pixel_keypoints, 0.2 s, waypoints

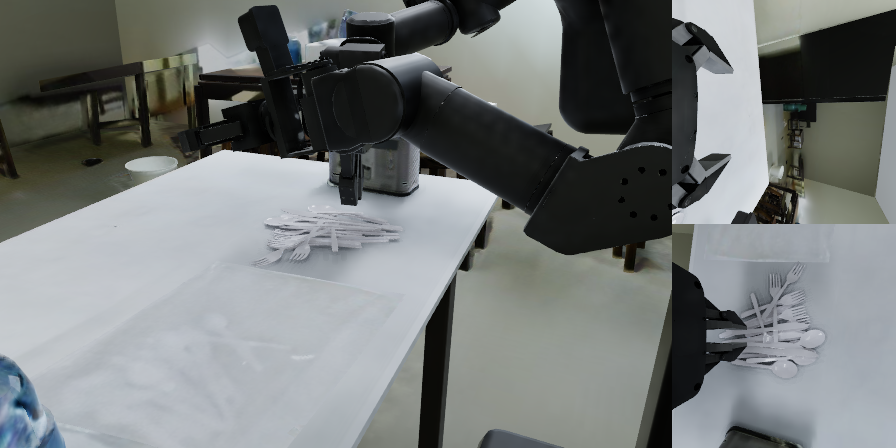R 25 -50 986, 0 93 37, 28 -35 89, 21. L -172 -120 816, -77 7 63, 58 -31 75, 107. Camera 392, 0 -93 -37

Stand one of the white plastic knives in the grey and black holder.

R498348501494461504501452500
